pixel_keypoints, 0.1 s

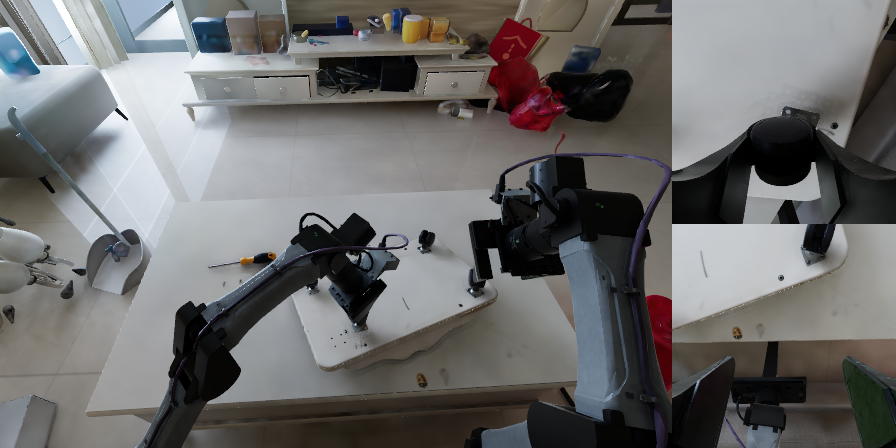R 310 94 594, 0 29 96, 100 -5 1, 87. L 48 201 723, 47 60 65, 48 44 -76, 48. Camera 800, -1 -68 -73

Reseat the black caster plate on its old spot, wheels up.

R702558500 L496595505527643512514620498
